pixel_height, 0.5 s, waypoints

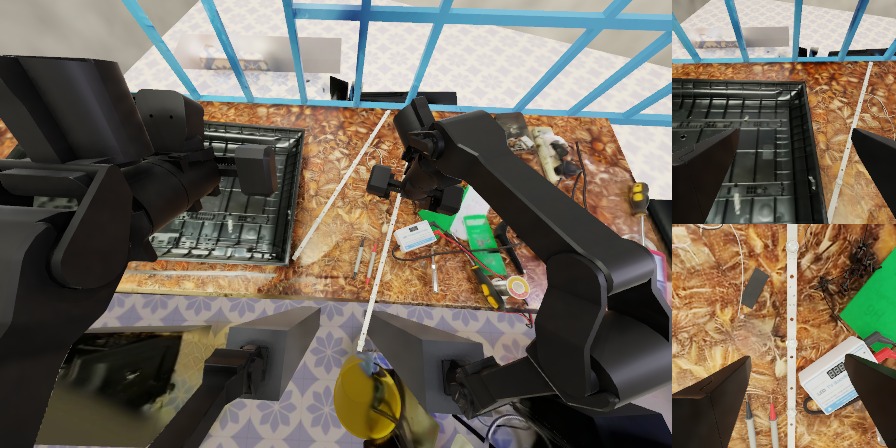R 160 465 215, 4 99 11, 95 -1 -31, 70. L -170 280 209, 5 63 77, 100 1 -7, 86. Camera 561, 0 95 32, 100 1 0

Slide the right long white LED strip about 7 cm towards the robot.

done
